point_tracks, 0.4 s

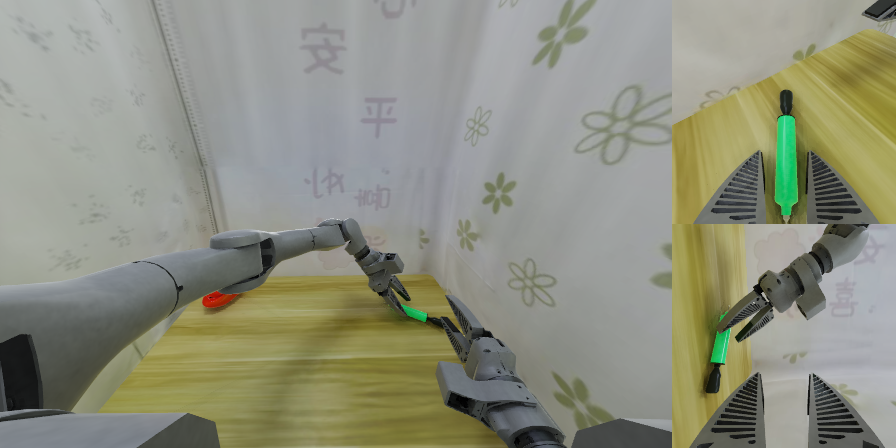R 284 218 485, 7 -32 95, 1 -95 -32, 59. L 238 282 672, 62 77 17, -45 52 -72, 55. Base. Camera 593, 0 -89 -45
0: (479.3, 357.3, 0.372)
1: (446.3, 323.3, 0.498)
2: (452.4, 297.9, 0.472)
10: (384.7, 280.3, 0.652)
11: (402.4, 314.4, 0.645)
12: (406.7, 296.5, 0.699)
base: (0.000, 0.000, 0.000)

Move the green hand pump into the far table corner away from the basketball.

0: (479.4, 357.3, 0.372)
1: (446.3, 323.4, 0.498)
2: (452.6, 297.6, 0.472)
10: (385.8, 283.6, 0.657)
11: (404.5, 312.2, 0.666)
12: (406.3, 304.5, 0.689)
